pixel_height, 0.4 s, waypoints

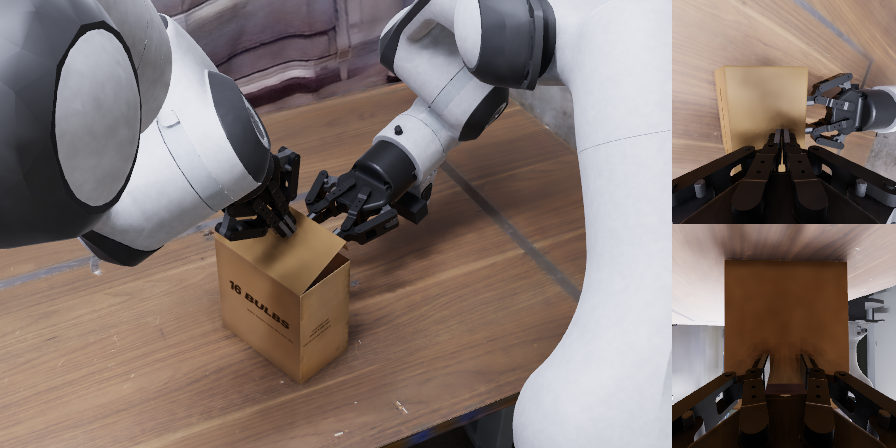R -23 676 815, -67 26 -70, 72 0 -69, 34. L -63 613 765, 34 88 34, 61 -48 63, 2. Camera 806, 0 63 78, 100 0 0

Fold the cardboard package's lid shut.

R320235133500500500499 L291226177497500504498
